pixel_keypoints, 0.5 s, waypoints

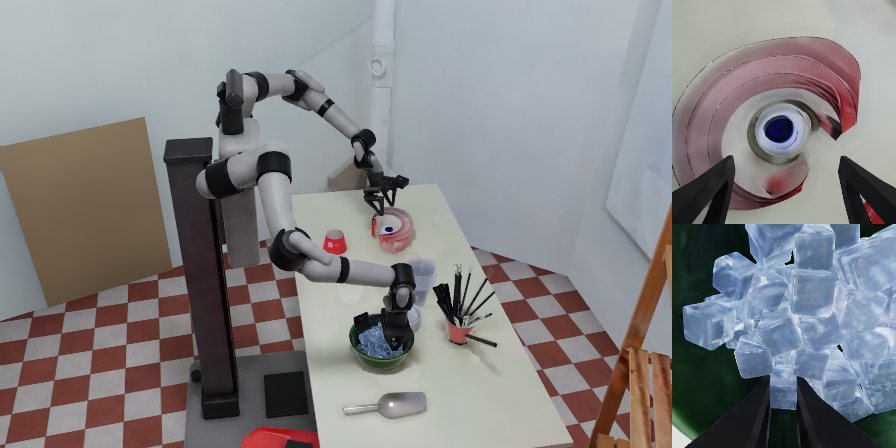R 155 325 1712, -1 83 56, -8 -56 82, 15. L 167 -54 2130, 31 88 35, -56 47 -68, 66. Camera 1285, 0 -83 -56

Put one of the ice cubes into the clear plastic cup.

R561621493560677495558667492 L539427500544484502555469498
